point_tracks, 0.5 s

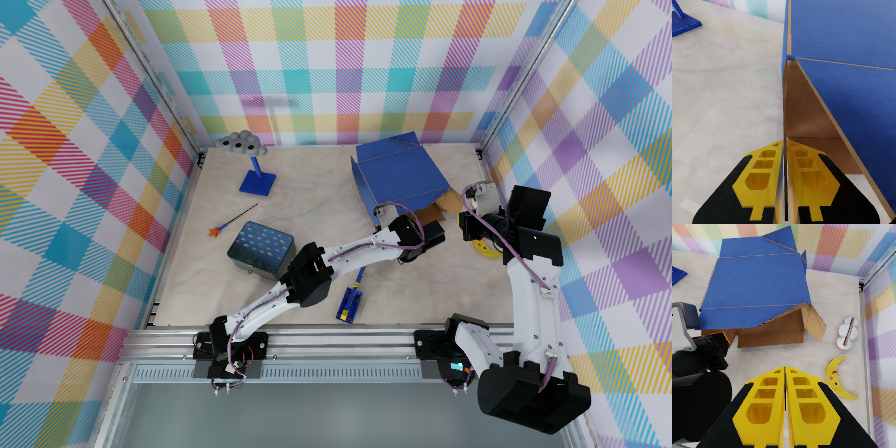R 332 -21 731, -17 -27 95, 97 -22 11, 0. L 143 8 878, -21 -34 92, 93 -36 8, 3. Camera 850, -2 -51 -86
0: (497.6, 229.4, 0.617)
1: (461.0, 216.8, 0.730)
2: (468.1, 215.1, 0.732)
10: (397.9, 241.9, 0.768)
11: (385.4, 225.3, 0.879)
12: (378.8, 228.0, 0.877)

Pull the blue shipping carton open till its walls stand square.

0: (497.6, 229.3, 0.617)
1: (461.0, 216.7, 0.730)
2: (468.1, 215.0, 0.732)
10: (396.8, 246.6, 0.769)
11: (381.7, 229.3, 0.878)
12: (375.8, 231.1, 0.875)
